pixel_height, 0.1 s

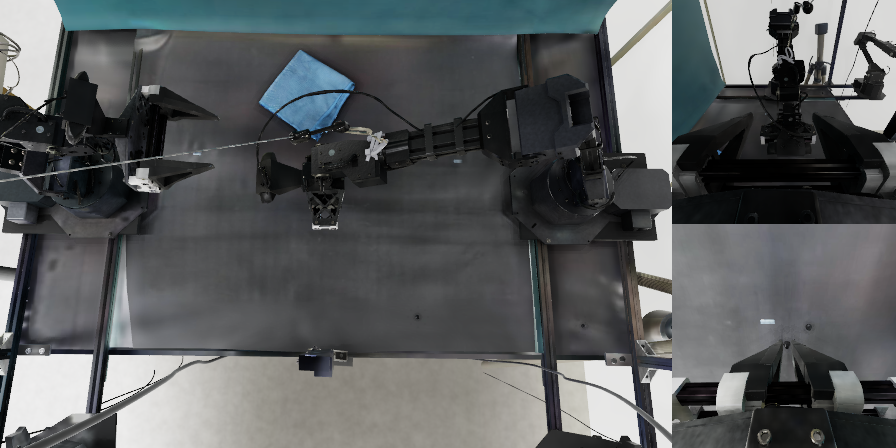R -20 885 249, 0 100 0, 0 0 100, 7. L -190 631 266, 100 1 -3, -3 -1 -100, 69. Camera 925, 0 98 22, 100 0 0

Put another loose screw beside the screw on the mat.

R325199025500500499497 L208141295
